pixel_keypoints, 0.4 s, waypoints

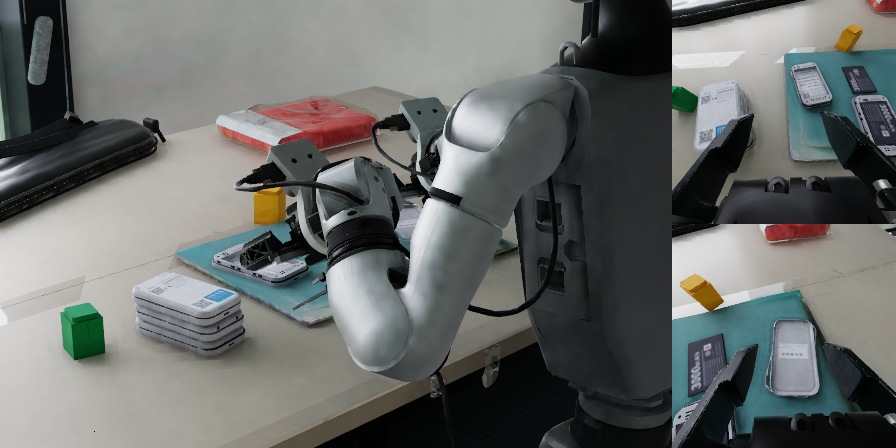R 89 -32 1451, -32 29 90, 91 -15 37, 72. L -58 26 1229, -54 29 79, 76 -24 60, 74. Camera 550, 0 -93 -37

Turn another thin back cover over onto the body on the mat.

R614419510539474510609460509 L507488500481521501403558499
